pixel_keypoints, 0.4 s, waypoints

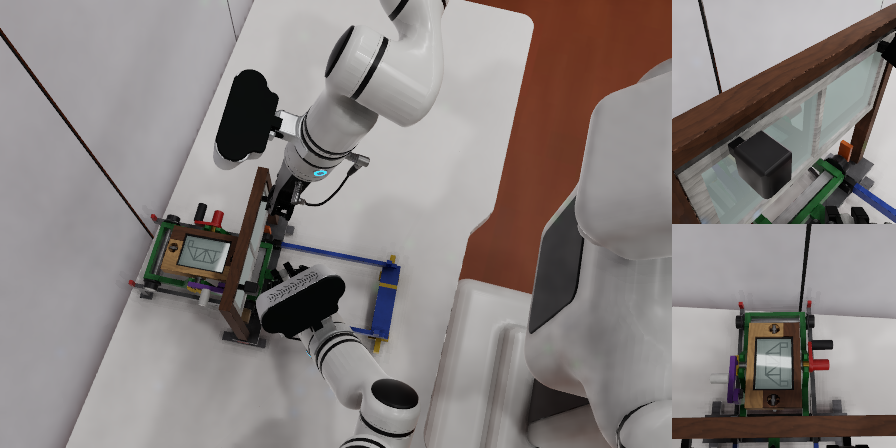R -76 -32 829, -34 29 90, 20 -91 36, 14. L -74 71 915, -38 -39 84, 87 -46 18, 13. Camera 949, 0 -37 -93

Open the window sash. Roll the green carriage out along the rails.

R468411500439476502443449499 L469637502448567501432580502
